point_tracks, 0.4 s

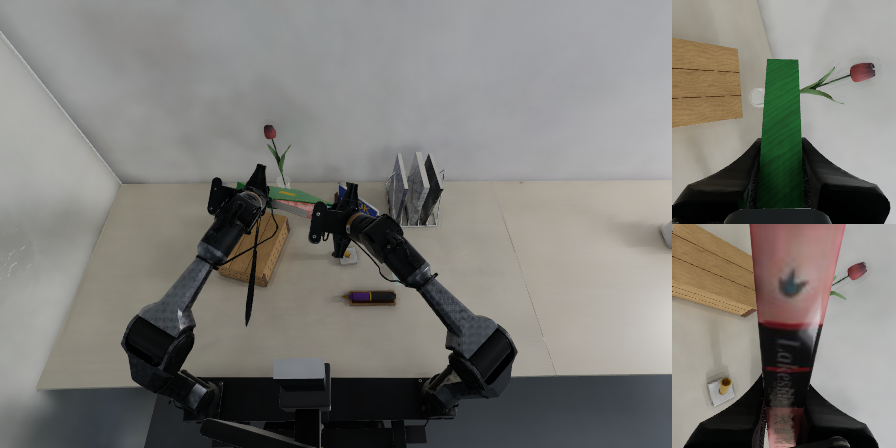R -10 -21 820, -41 -20 89, 20 -97 -12, 17. L -193 -72 873, -5 -22 97, 27 -94 -20, 26. Camera 1043, 1 -53 -85
0: (354.7, 225.1, 0.713)
1: (330.1, 222.5, 0.823)
2: (333.1, 207.3, 0.818)
10: (249.8, 203.1, 0.756)
11: (260.9, 186.4, 0.868)
12: (256.8, 204.0, 0.878)

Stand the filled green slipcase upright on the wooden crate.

0: (353.2, 235.2, 0.720)
1: (328.9, 222.5, 0.825)
2: (331.1, 214.5, 0.821)
10: (249.8, 203.1, 0.756)
11: (259.8, 191.4, 0.871)
12: (258.0, 199.1, 0.875)
